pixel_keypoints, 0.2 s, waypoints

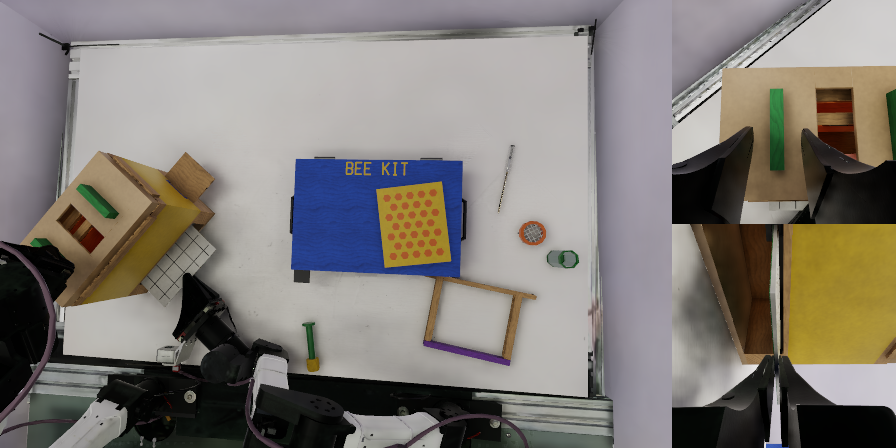R -300 117 880, -73 -67 14, -14 -6 -99, 3. L -457 56 666, -57 -55 61, 66 -75 -5, 40. Camera 896, -13 -5 -99

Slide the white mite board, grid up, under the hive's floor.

R392644501354581499350583505 L217633500217531500191577500
